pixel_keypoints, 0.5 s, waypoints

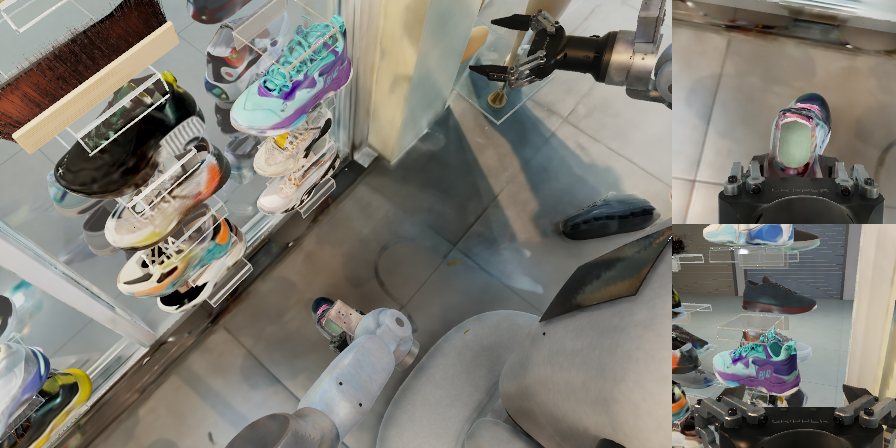R 226 -283 800, -87 -25 43, 43 -82 38, 103. L 10 241 1150, -24 16 96, 57 -77 27, 55. Camera 1355, 0 -42 -91

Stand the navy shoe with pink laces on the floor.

L520685545510677535503697543
